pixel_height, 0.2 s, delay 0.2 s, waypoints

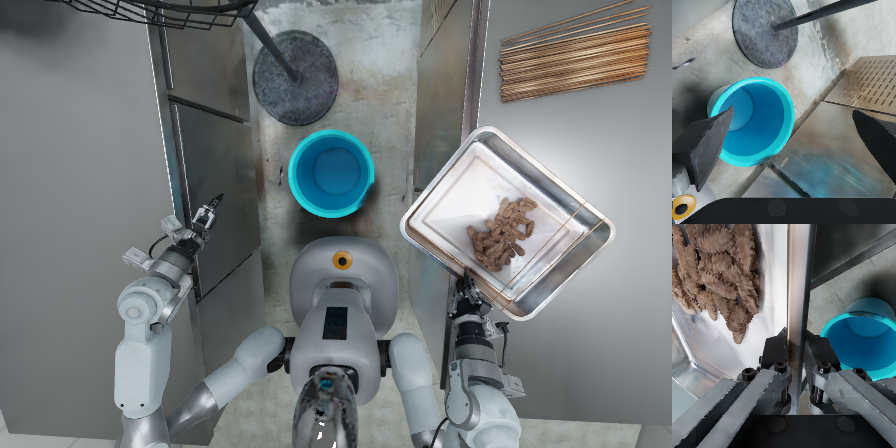R 263 629 -259, 15 85 51, -51 51 -69, 12. L -370 725 -116, 20 80 56, 49 -58 65, 91. Camera 1502, -7 97 -22, 100 7 0

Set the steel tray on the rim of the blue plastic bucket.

R452270872499504500488 L221204777500500500501
